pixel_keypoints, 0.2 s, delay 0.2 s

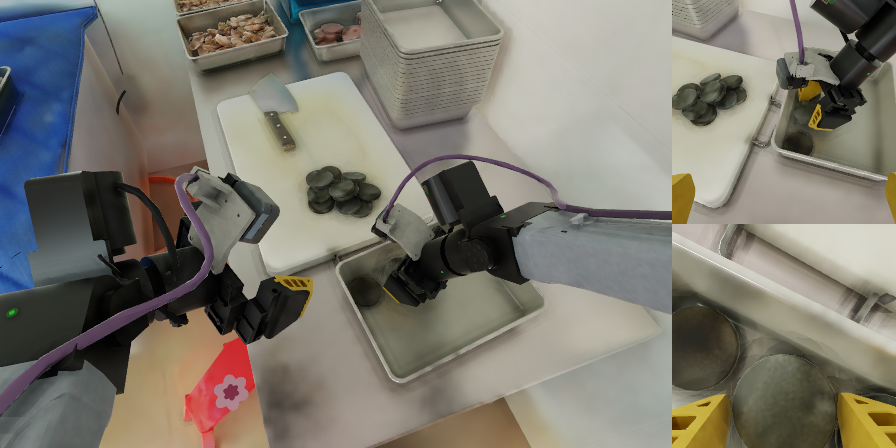R 105 73 634, -39 27 88, 59 -66 46, 50. L -66 32 439, 69 -18 71, 64 61 -47, 93. Camera 593, -1 -58 -81

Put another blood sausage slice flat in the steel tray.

R611551521553597518574555514 L331591499470598499411498500
